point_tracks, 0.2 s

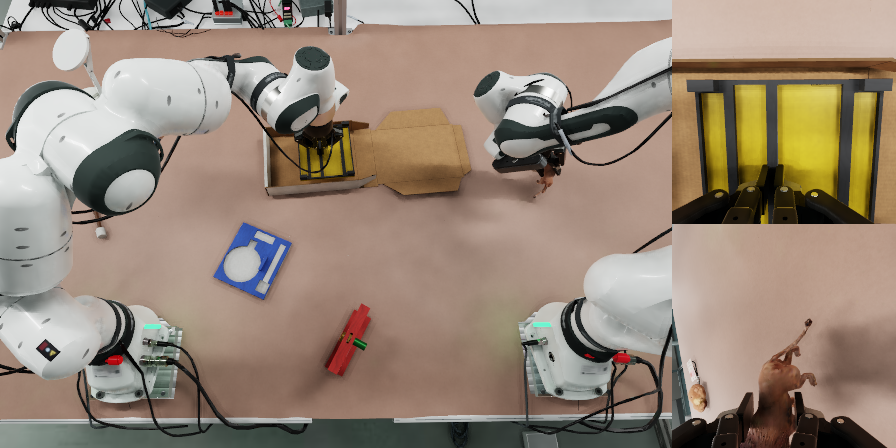R 576 -142 1067, 69 50 53, -62 1 78, 39. L -44 -207 1108, 1 35 94, 100 -9 2, 9. Camera 1037, -1 -34 -94
0: (531.0, 144.2, 1.003)
1: (561.5, 169.8, 1.044)
2: (538.7, 172.3, 1.090)
10: (317.8, 124.8, 0.996)
11: (325.4, 149.5, 1.109)
12: (315.0, 150.4, 1.108)

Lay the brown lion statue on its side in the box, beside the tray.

0: (531.0, 144.2, 1.003)
1: (553.8, 170.6, 1.059)
2: (546.0, 171.5, 1.075)
10: (318.9, 130.0, 1.023)
11: (324.7, 153.5, 1.136)
12: (317.7, 154.1, 1.135)
